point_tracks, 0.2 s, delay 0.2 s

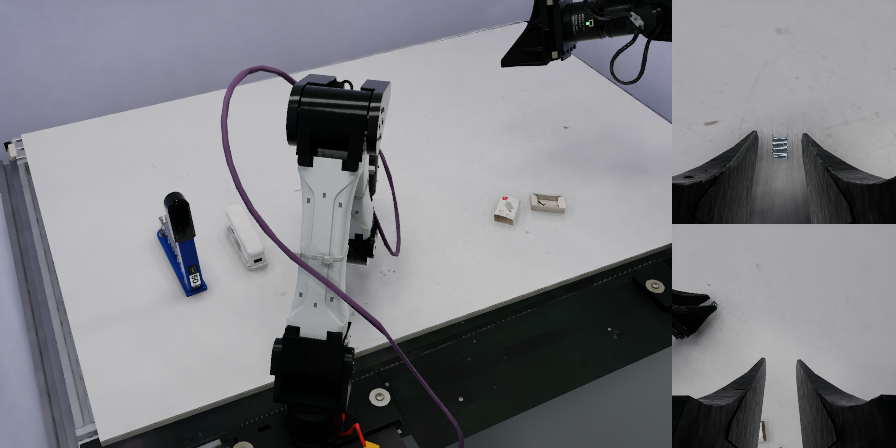R 274 -263 1097, -84 -1 54, 51 -35 78, 25. L 1 -64 1156, -15 -49 86, 99 -11 11, 34. Camera 755, 0 -74 -67
0: (591.6, 45.2, 1.032)
1: (507.1, 57.7, 1.080)
2: (516.4, 52.9, 1.115)
10: (348.5, 220.5, 1.052)
11: (352.4, 183.4, 1.159)
12: (320.1, 186.8, 1.153)

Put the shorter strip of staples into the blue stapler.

0: (591.7, 45.3, 1.032)
1: (507.2, 57.8, 1.080)
2: (516.5, 53.0, 1.116)
10: (348.9, 224.9, 1.056)
11: (352.5, 189.3, 1.164)
12: (320.6, 192.3, 1.157)
